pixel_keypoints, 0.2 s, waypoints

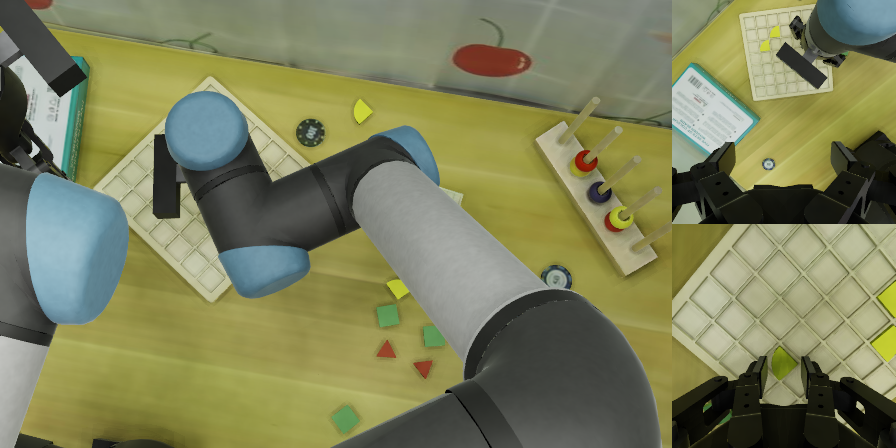R -121 -21 1017, 0 23 97, -3 -97 23, 31. L -271 -63 715, 2 23 97, 64 74 -19, 85. Camera 1012, 0 -23 -97

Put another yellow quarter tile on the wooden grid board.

R403435476416512477411442480 L144320500
